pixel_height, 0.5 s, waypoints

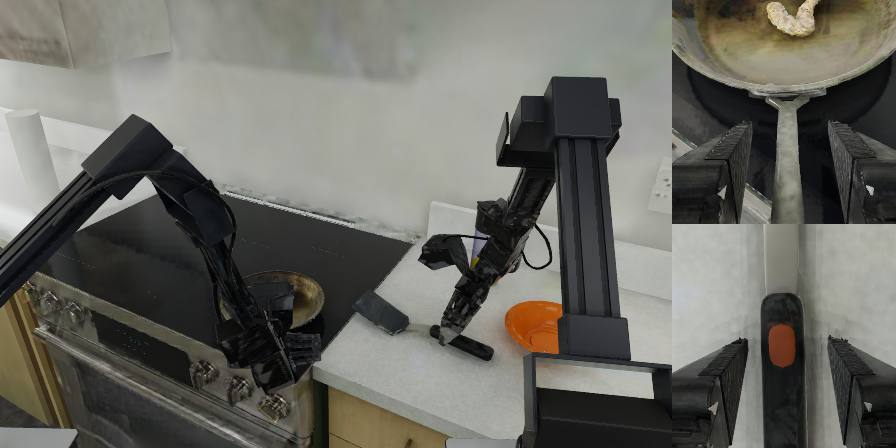R 209 619 745, -33 93 19, 53 2 85, 47. L -106 599 696, -11 48 87, 99 1 12, 46. Camera 639, 0 46 89, 100 0 0

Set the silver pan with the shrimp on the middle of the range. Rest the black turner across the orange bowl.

R448333021500500500453 L275342040501499500454
